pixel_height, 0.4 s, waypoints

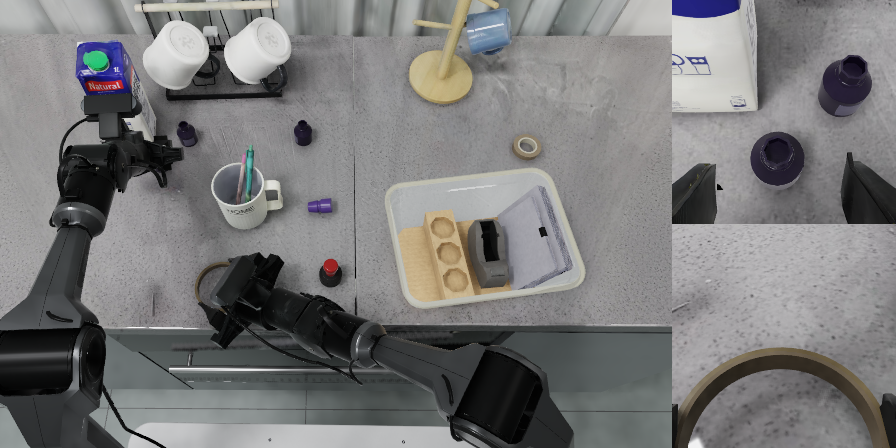R -178 817 285, -75 51 42, 49 0 87, 78. L -312 752 502, -5 77 64, 100 0 8, 51. Camera 849, 1 90 44, 100 -1 0

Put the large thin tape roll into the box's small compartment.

R220283041501500502495 L146150097500500500499
